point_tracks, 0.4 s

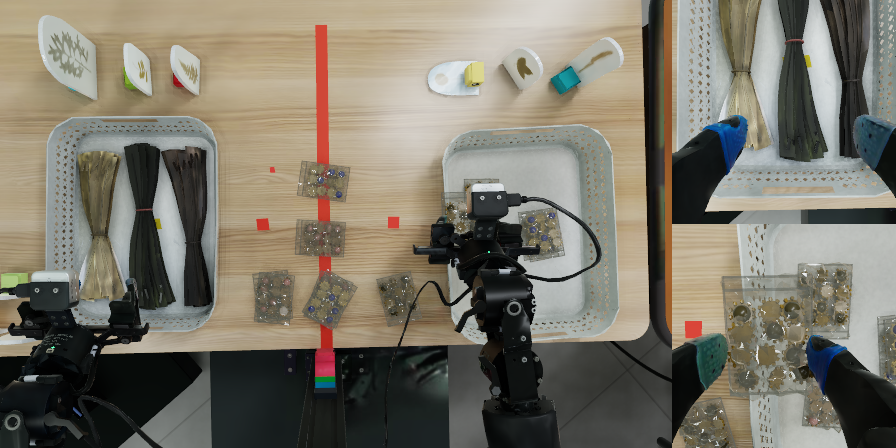R 188 -4 759, 0 -46 89, 100 -1 0, 50. L -316 83 697, -1 -58 82, 100 0 1, 69. Camera 855, 1 0 -100
0: (484.5, 264.2, 0.652)
1: (439.6, 221.6, 0.759)
2: (486.9, 221.3, 0.759)
10: (66.3, 353.8, 0.599)
11: (136.4, 284.6, 0.698)
12: (70.4, 284.9, 0.697)

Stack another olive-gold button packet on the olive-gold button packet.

0: (512.7, 246.9, 0.679)
1: (477.9, 208.3, 0.786)
2: (497.4, 207.1, 0.785)
10: (66.1, 353.7, 0.599)
11: (136.4, 284.6, 0.698)
12: (70.3, 285.0, 0.697)
